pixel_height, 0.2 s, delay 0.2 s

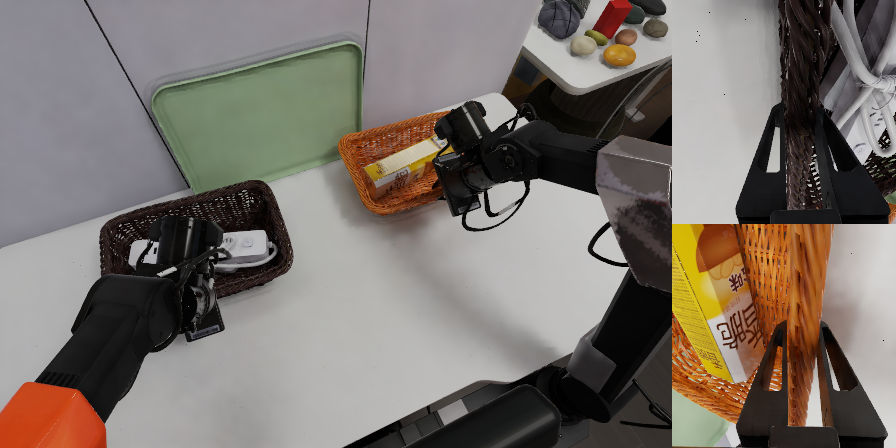R 195 587 419, -15 90 40, 33 43 -84, 16. L -206 572 207, -15 91 38, -31 -41 86, 17. Camera 666, 0 86 51, 100 0 0

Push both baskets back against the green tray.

R413200082502499501484 L214270096502496501483
